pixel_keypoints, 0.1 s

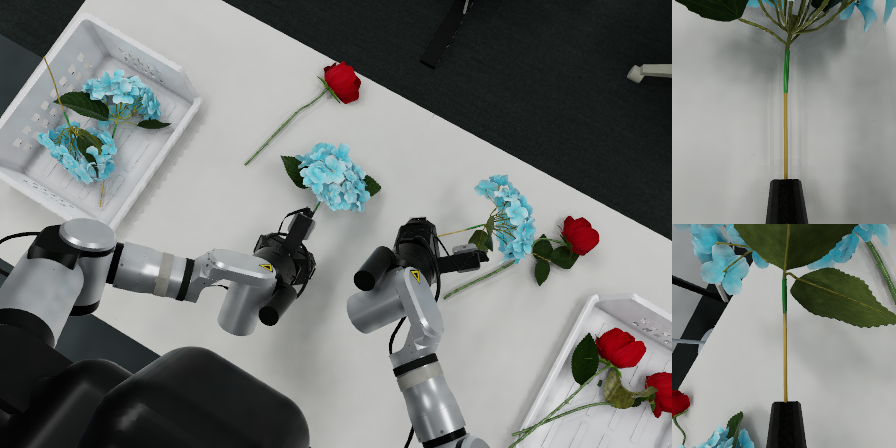R 173 29 1136, 39 -35 85, 20 93 29, 0. L -87 51 1217, 24 -28 93, 88 46 -9, 1. Camera 1244, 0 -20 -98

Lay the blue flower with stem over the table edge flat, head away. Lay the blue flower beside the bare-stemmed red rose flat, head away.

R550593537567542533573554530 L437568500461540500454535500
